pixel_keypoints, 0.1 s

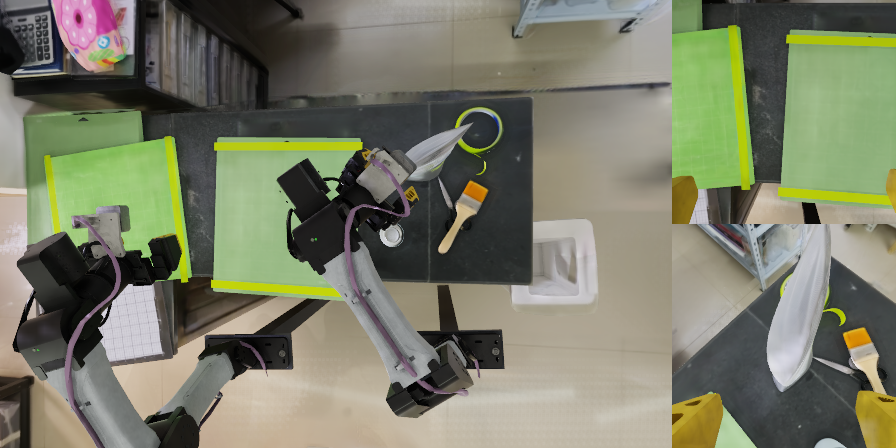R 93 -80 811, 61 -49 63, 70 70 -13, 70. L -331 31 830, 15 -47 87, 98 -6 -20, 94. Camera 1055, -20 2 -98

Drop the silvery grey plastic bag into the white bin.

R518475507542396503581455502
